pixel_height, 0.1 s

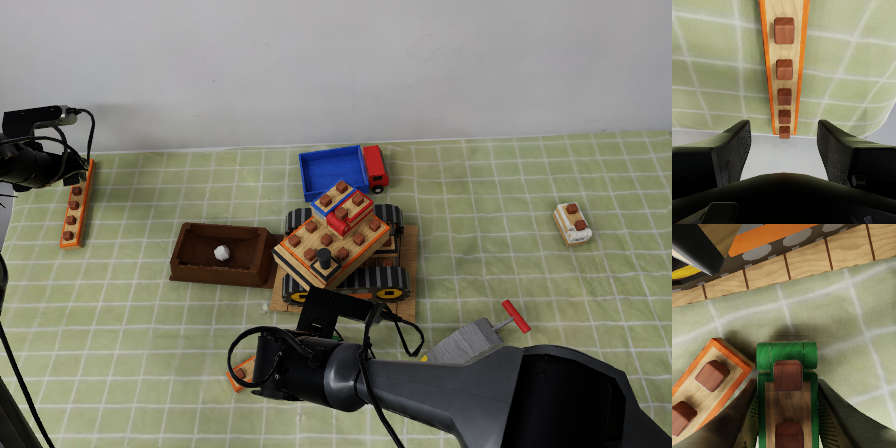R -56 686 216, 9 95 32, 95 2 -31, 31. L -507 645 526, -6 87 49, -99 0 -12, 54. Camera 711, -4 84 54, 100 5 0

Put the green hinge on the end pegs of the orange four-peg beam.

R326356021501499498487 L063176067500500500501
